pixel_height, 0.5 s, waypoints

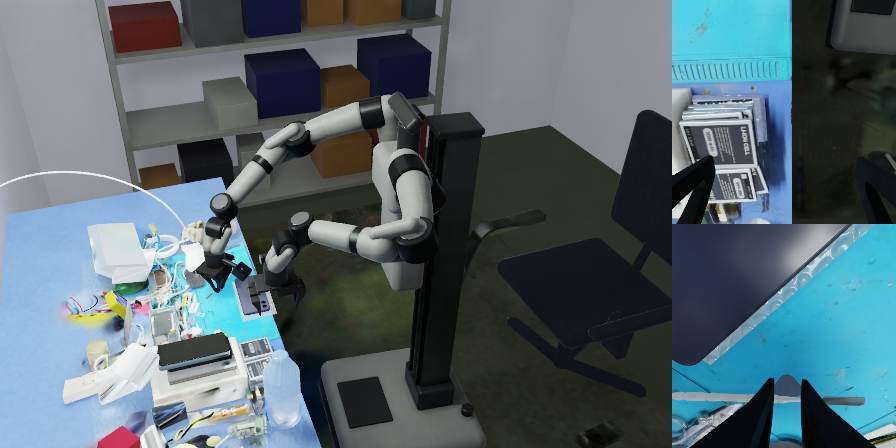R -336 1233 1481, -1 100 1, -44 0 -90, 17. L -146 1122 1270, 0 100 0, 96 0 29, 88. Base. Camera 1249, 0 56 83, 100 0 0

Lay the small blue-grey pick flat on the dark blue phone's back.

R223287021498498497495 L278307127500500500502 B500500500
